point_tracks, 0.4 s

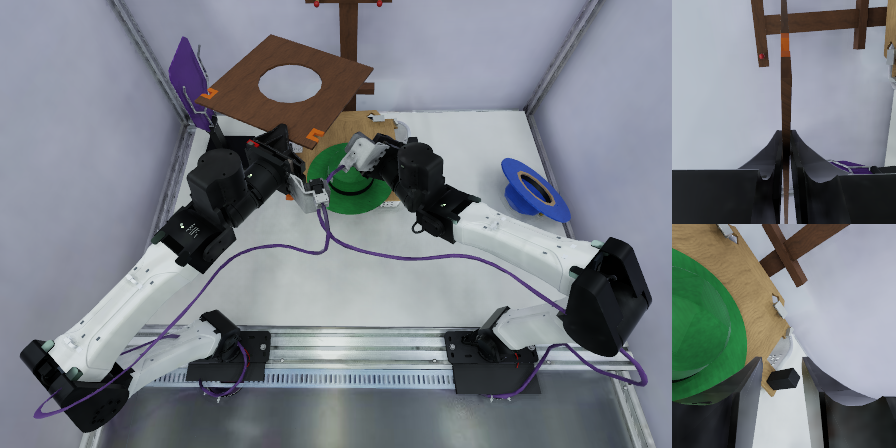R 104 -173 742, -40 -71 59, 50 -70 -51, 32. L -94 -165 612, 55 -70 45, -3 52 85, 5. Camera 842, -4 -47 -88
0: (411.8, 179.7, 0.671)
1: (376.5, 155.0, 0.755)
2: (389.9, 135.6, 0.729)
10: (239.6, 175.2, 0.558)
11: (285.1, 138.0, 0.622)
12: (283.6, 127.7, 0.601)

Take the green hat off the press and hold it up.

0: (370.3, 236.2, 0.681)
1: (361.9, 194.3, 0.762)
2: (370.5, 180.8, 0.719)
10: (222.4, 168.5, 0.531)
11: (274.9, 127.7, 0.584)
12: (272.8, 119.0, 0.566)
